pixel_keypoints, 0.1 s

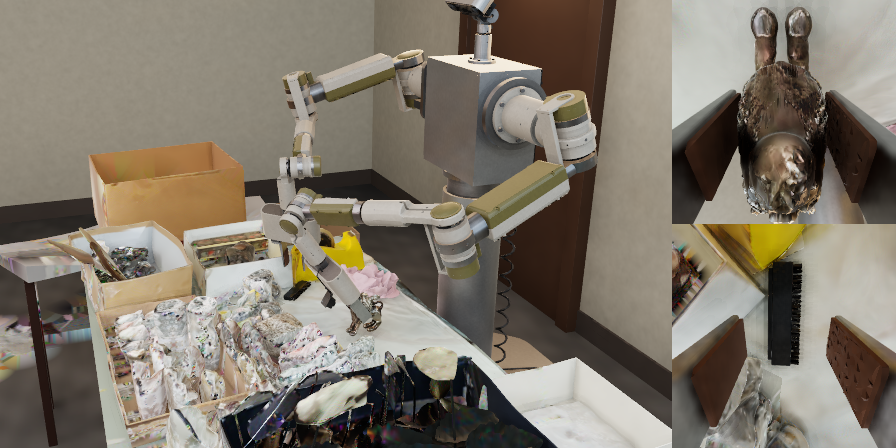R -106 102 2039, 6 79 61, 93 17 -32, 48. L 56 206 1829, 52 69 51, -42 -31 85, 46. Camera 890, 0 -94 -34

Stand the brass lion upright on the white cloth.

R456504500450554499471561501 L497583500521629490526635511
